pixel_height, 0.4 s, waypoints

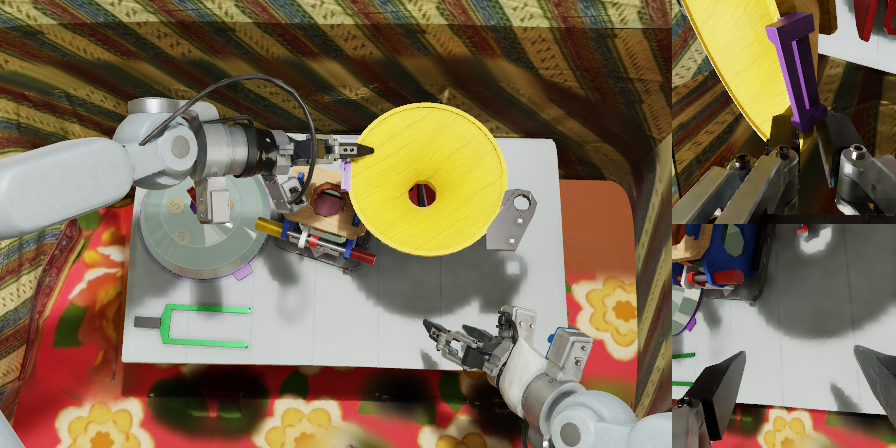R 158 1210 185, -46 72 52, 84 55 -1, 72. L 39 1085 403, 86 49 18, -52 82 24, 12. Camera 1316, 0 96 27, 100 0 0

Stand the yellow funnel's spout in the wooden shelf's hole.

R427324099485539525499 L293133223499526501488
